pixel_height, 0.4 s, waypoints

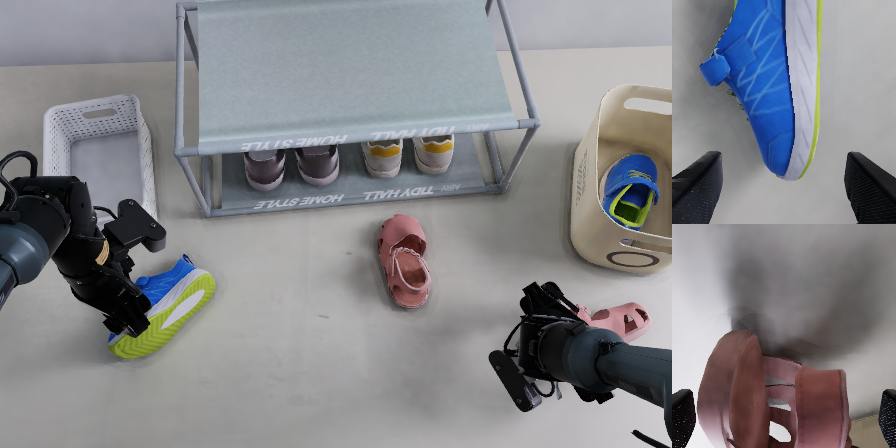R 321 810 208, 47 84 27, -46 -2 89, 98. L -280 751 234, 2 99 -14, 71 -11 -69, 70. Camera 855, 0 90 43, 100 0 0

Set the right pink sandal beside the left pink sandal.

R574341041499501500501 L116309107497500501501
